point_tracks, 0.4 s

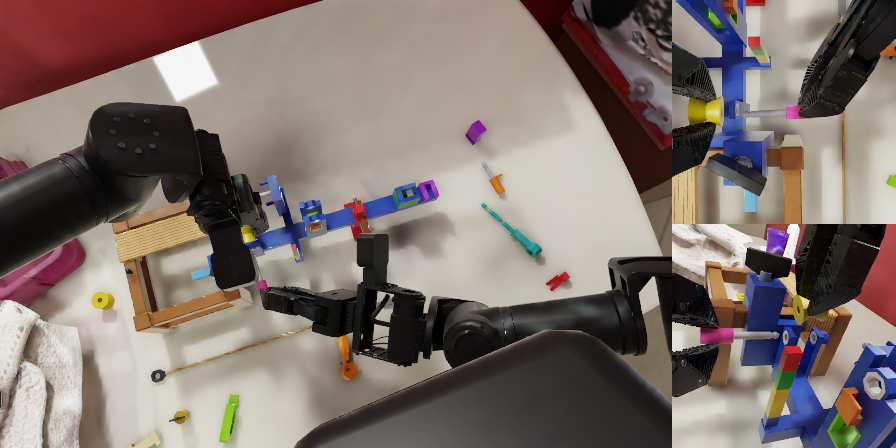R -112 115 820, -83 -12 55, 55 -1 83, 14. L -147 15 805, 2 29 96, -96 28 -6, 21. Camera 942, 0 -24 -97
0: (328.0, 309.0, 0.755)
1: (261.4, 295.2, 0.806)
2: (275.2, 292.6, 0.835)
10: (228.7, 209.2, 0.690)
11: (233.3, 236.6, 0.804)
12: (257.7, 229.6, 0.806)

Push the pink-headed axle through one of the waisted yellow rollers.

0: (328.0, 308.9, 0.755)
1: (264.4, 294.6, 0.812)
2: (272.5, 293.0, 0.829)
10: (230.3, 210.4, 0.696)
11: (240.7, 235.8, 0.810)
12: (252.6, 232.4, 0.812)
